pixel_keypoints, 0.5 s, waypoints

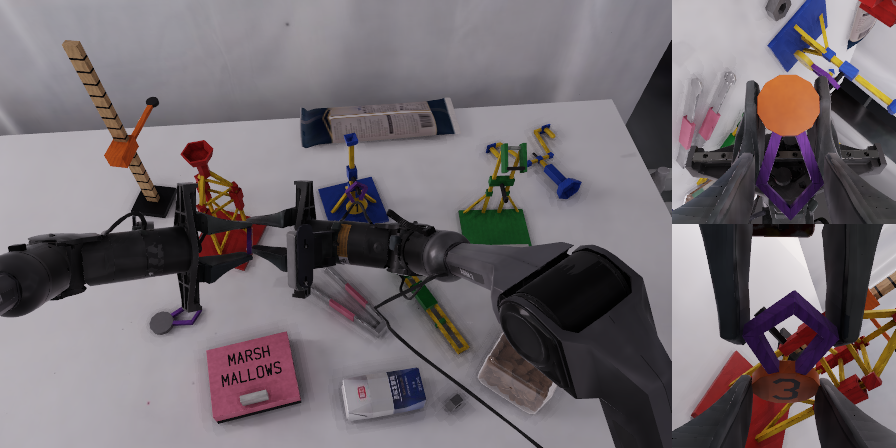R -111 15 737, -93 -8 37, 2 -99 -16, 33. L -128 22 693, 78 -10 61, 2 -98 -18, 34. Camera 707, -4 -57 -82

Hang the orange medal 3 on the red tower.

R501528502421541499422492500 L307546491398488490399565494
